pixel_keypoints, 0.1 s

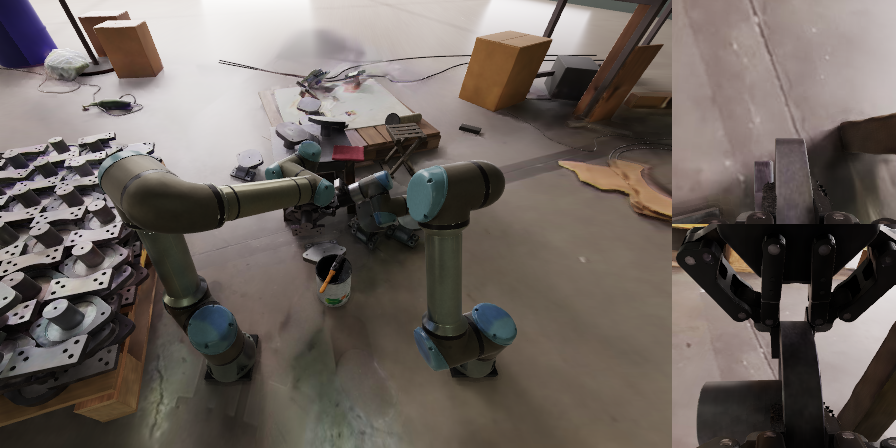R -82 -66 1152, -87 29 41, -2 -83 56, 21. L -166 -66 1143, -27 54 80, -2 -83 56, 21. Camera 954, 0 -71 -71

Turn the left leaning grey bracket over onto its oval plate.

R494464488469479498470471492 L453444501450468499448476505
